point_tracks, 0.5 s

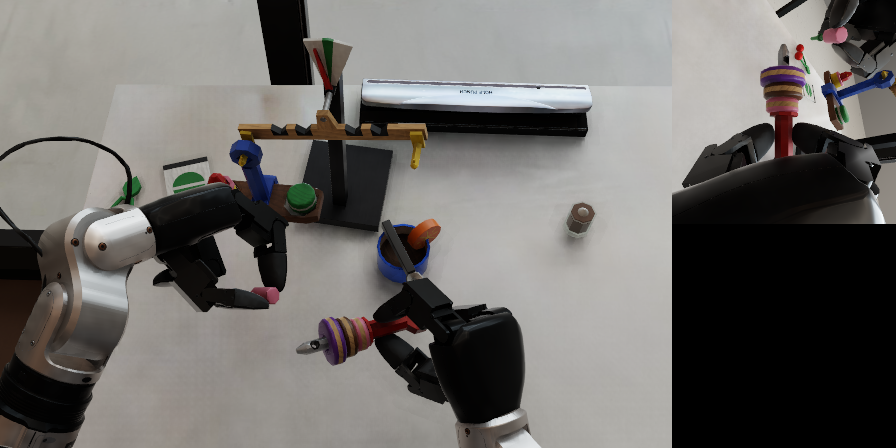R 45 88 678, -76 -23 61, -7 -90 -43, 14, tips -12 67 124, -12 90 121, -48 37 56. L -58 59 635, 70 70 11, 52 -62 59, 12, tips 20 76 120, 23 95 125, 51 42 48. Camera 708, -4 -50 -87
0: (509.4, 372.3, 0.605)
1: (387.8, 340.9, 0.685)
2: (386.3, 307.9, 0.670)
3: (-0.012, 0.067, 0.124)
4: (-0.012, 0.090, 0.121)
5: (-0.048, 0.037, 0.056)
10: (159.4, 192.3, 0.622)
11: (276.7, 282.3, 0.644)
12: (254.0, 308.6, 0.625)
13: (0.020, 0.076, 0.120)
14: (0.023, 0.095, 0.125)
15: (0.051, 0.042, 0.048)

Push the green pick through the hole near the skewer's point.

0: (507.6, 374.0, 0.606)
1: (386.4, 336.7, 0.684)
2: (385.3, 317.5, 0.675)
10: (185.5, 198.9, 0.645)
11: (293.1, 288.7, 0.616)
12: (275.1, 302.6, 0.605)
15: (0.051, 0.043, 0.048)
